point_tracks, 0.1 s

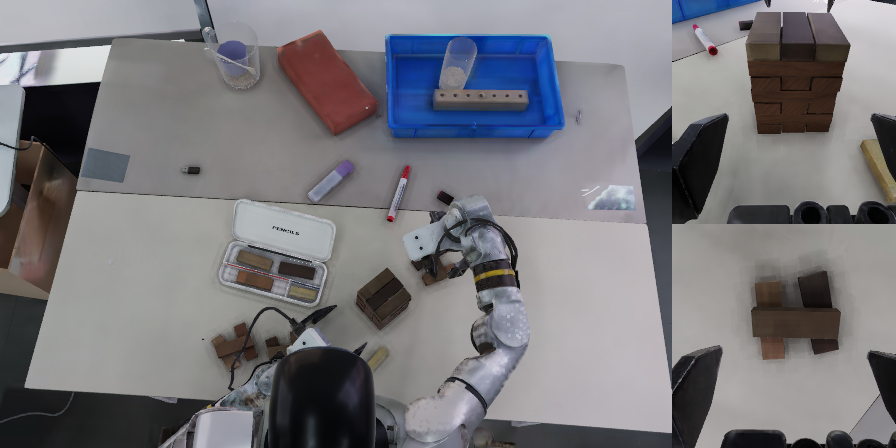R 200 56 1063, -7 41 91, -32 -87 37, 81. L 21 187 1022, 76 -49 42, 63 71 -30, 81. Camera 1086, 0 -37 -93
0: (461.2, 228.0, 0.954)
1: (454.7, 278.9, 1.044)
2: (433.5, 230.4, 1.082)
10: (294.4, 368.9, 0.971)
11: (365.8, 350.6, 1.007)
12: (329.7, 307.0, 1.037)

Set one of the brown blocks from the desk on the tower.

0: (460.3, 229.5, 0.962)
1: (453.8, 279.9, 1.052)
2: (432.9, 231.6, 1.090)
10: (296.1, 368.1, 0.975)
11: (367.2, 350.0, 1.011)
12: (331.2, 306.6, 1.042)
